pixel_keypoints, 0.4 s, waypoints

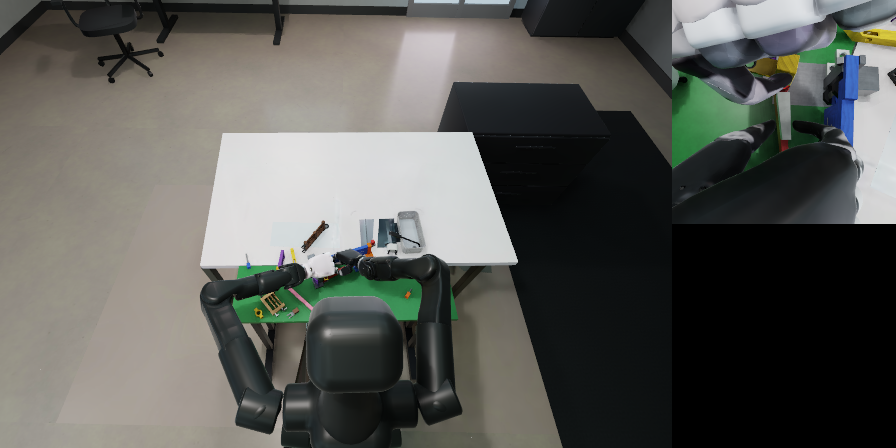R -6 180 1315, -49 61 62, -40 -79 46, 16, tips 2 94 165, 2 131 184, -10 96 122, -27 101 119, -48 106 117. L -45 174 1279, -4 17 98, 97 -24 8, 14, tips -4 107 162, -3 143 171, 7 110 114, 24 113 115, 42 111 114. Camera 1249, 1 -56 -83

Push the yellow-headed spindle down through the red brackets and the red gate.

R515543500501576498497560502 L489566500491567499486569500t500500500i500500500
